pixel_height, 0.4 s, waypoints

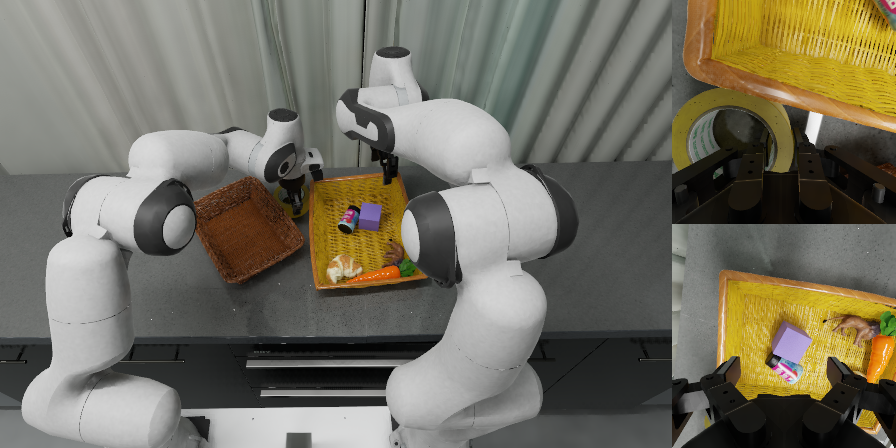R 107 778 802, 0 100 0, 28 0 -96, 85. L -132 943 822, 0 100 0, 30 0 -96, 21. Camera 982, -1 78 62, 100 1 0

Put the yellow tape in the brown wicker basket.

R381170204500500500501 L291187086500500500480
